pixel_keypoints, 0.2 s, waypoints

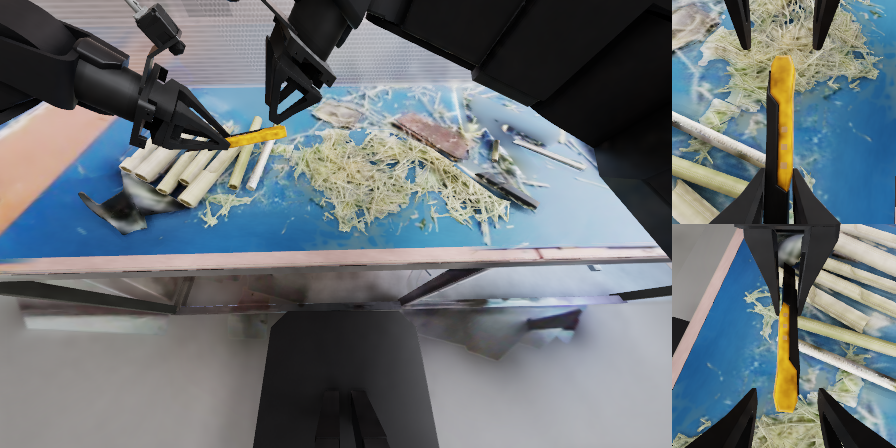R -92 -176 283, -63 54 55, -30 -83 47, 43. L -184 -136 301, 66 20 73, 28 83 -48, 19. Base. Camera 305, -1 -50 -86

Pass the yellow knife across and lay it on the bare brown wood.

R503186474454344484448307495 L262294499380378518380367488 B500500500
